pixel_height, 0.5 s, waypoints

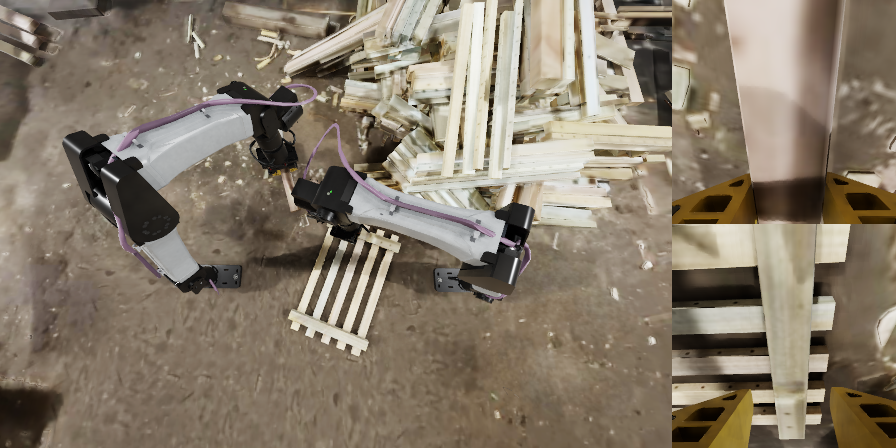R 46 525 76, 19 98 -8, 36 1 93, 40. L -163 551 261, -2 100 -4, 95 3 29, 29. Camera 606, -1 99 16, 100 1 0

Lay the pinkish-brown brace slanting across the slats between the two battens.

R355227095501500501499 L282167077503500498486
